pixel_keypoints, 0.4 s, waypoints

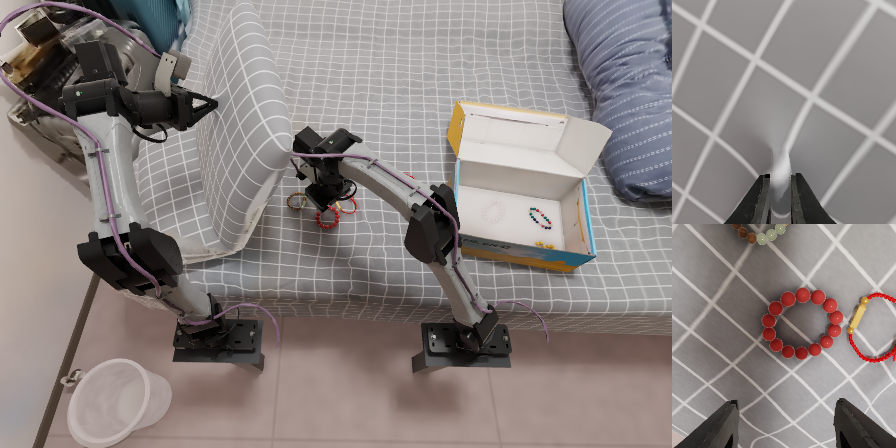R -26 -56 924, -10 38 92, 73 -60 33, 44. L -256 -244 712, 69 -29 67, 71 46 -53, 9. Camera 924, 2 -46 -89

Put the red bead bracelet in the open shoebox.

R490442516478489512499466513 L313327500377323503372319497
